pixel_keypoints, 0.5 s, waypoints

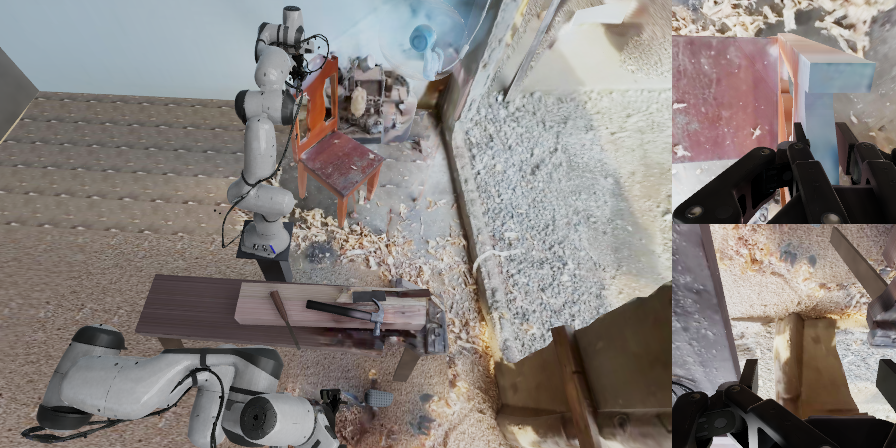R 19 508 854, 47 47 74, 5 -86 51, 89. L -188 -684 1638, -4 52 85, -73 -60 33, 27. Camera 1391, 0 -51 -86

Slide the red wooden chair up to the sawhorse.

L462256468462290468466292473
